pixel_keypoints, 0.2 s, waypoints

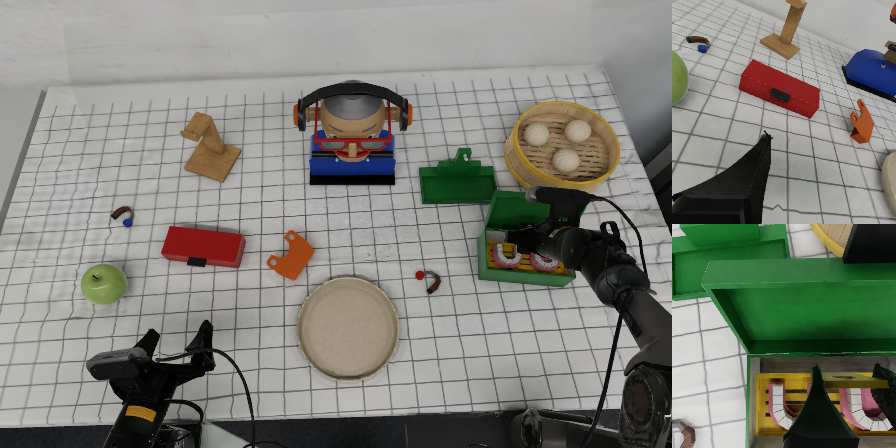R 369 23 830, 8 -5 100, 99 9 -7, 40. L -256 178 725, 10 -65 76, 94 -20 -29, 100. Camera 857, -3 -44 -90

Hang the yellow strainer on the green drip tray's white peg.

R735506434690496443719500443 L313767500
